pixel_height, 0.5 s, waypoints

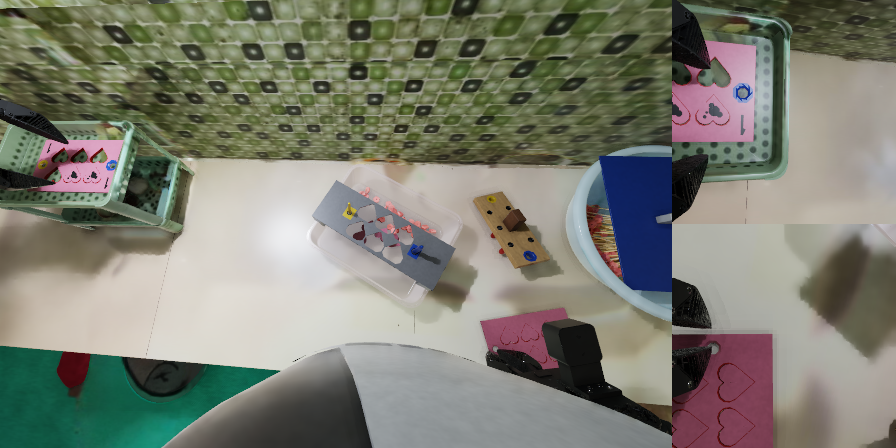R 289 584 -124, -3 98 20, 99 0 16, 15. L -517 373 222, 36 93 0, -4 2 -100, 75. Camera 607, -6 96 26, 100 6 0

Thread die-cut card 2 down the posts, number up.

R494352015500500500499 L060163233500500500499
